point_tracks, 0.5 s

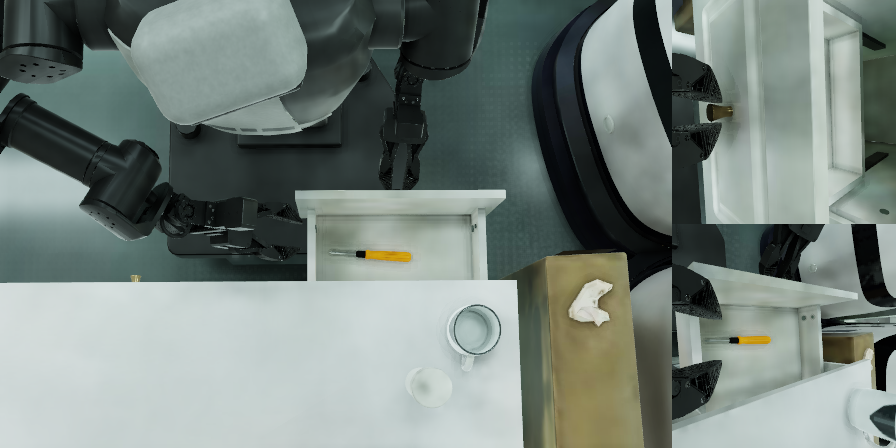R -70 20 1430, 74 15 65, -7 99 -15, 41. L 119 -67 1585, -7 85 52, -100 -8 0, 19. Camera 1426, 0 -15 -99
0: (241.0, 225.3, 1.352)
1: (297.8, 218.2, 1.435)
2: (295.2, 252.5, 1.425)
10: (403.7, 134.3, 1.523)
11: (386.9, 189.0, 1.585)
12: (406.6, 190.7, 1.585)

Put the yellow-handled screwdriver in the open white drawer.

0: (240.9, 225.3, 1.352)
1: (297.7, 218.0, 1.435)
2: (295.1, 252.7, 1.425)
10: (404.3, 153.1, 1.517)
11: (392.2, 207.7, 1.580)
12: (402.4, 208.6, 1.580)
